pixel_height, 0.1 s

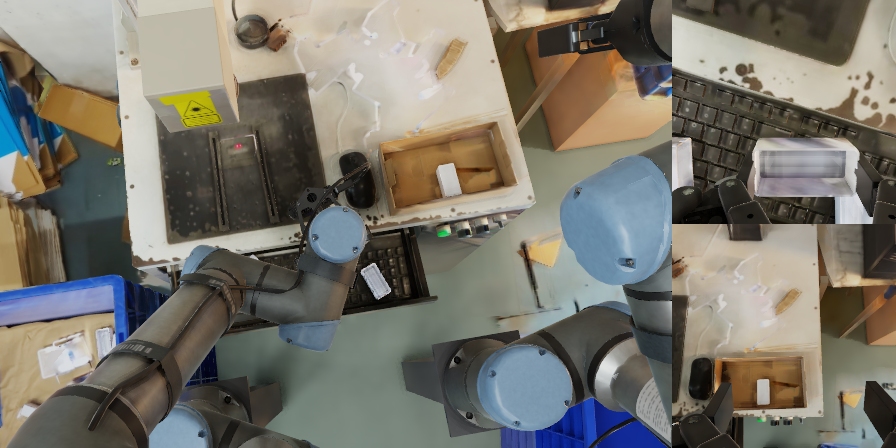R 280 536 355, -7 88 46, 98 -2 18, 87. L -7 991 197, -4 99 11, 89 -2 45, 65. Camera 1013, 0 97 25, 100 0 0

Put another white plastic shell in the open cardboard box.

R601025501500500500500 L348232087500506500459
